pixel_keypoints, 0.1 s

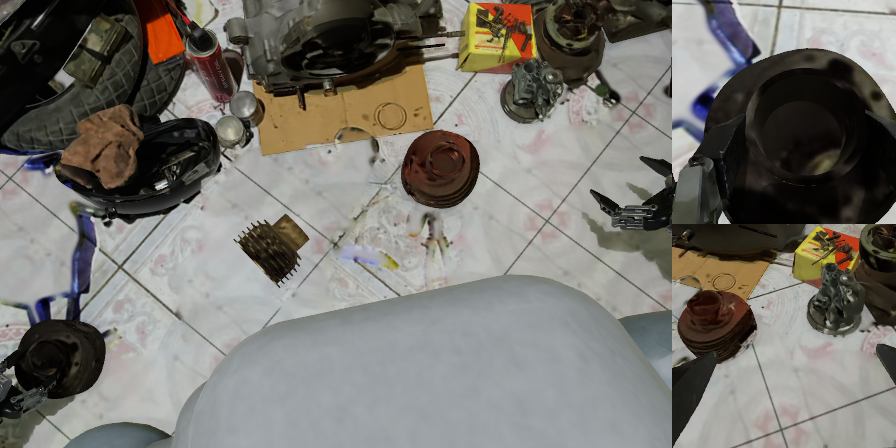R 451 -81 944, -42 -55 72, 84 -53 10, 101. L -527 245 1066, 38 -47 80, 84 53 -9, 69. Camera 1186, 0 -17 -99

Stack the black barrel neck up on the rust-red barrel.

R840485500746456500808396500 L153767491218706494197685489
